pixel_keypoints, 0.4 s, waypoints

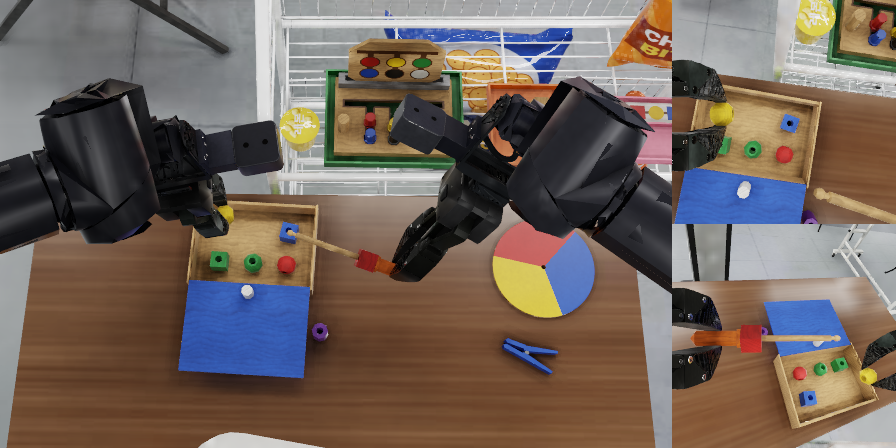R 75 52 944, -50 56 66, 17 -68 71, 16. L -147 -13 1012, 18 25 95, 11 96 -27, 23. Camera 1070, 0 -31 -95

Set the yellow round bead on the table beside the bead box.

R599460518542553524545537512 L362432466390485475393462468
